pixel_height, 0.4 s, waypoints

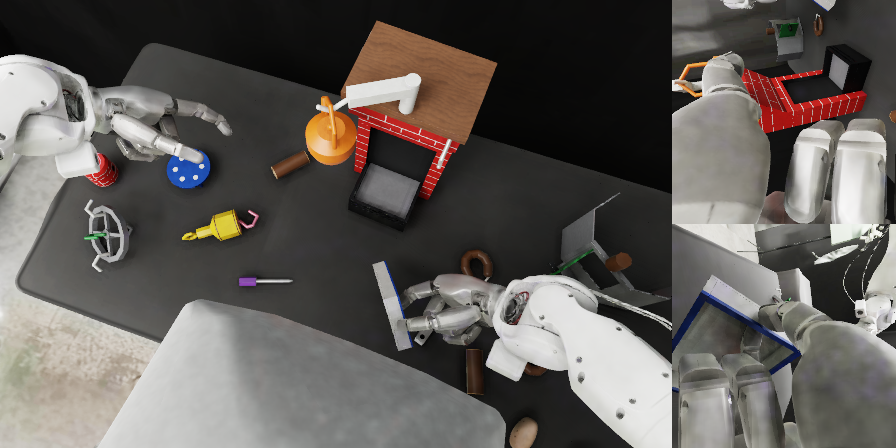R 91 714 86, -89 23 -39, 1 -85 -53, 3, tips -40 -92 189, -39 -99 189, -22 -78 96, -3 -81 91, 17 -87 82. L -188 608 314, 78 35 -53, 17 69 71, 92, tips -56 53 197, -59 161 194, -17 82 97, 2 84 90, 22 86 82. Camera 875, 0 95 32, 100 0 0

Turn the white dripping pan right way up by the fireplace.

R388310148549462473497t500500500 L205152266500500500503t500501500i500500500
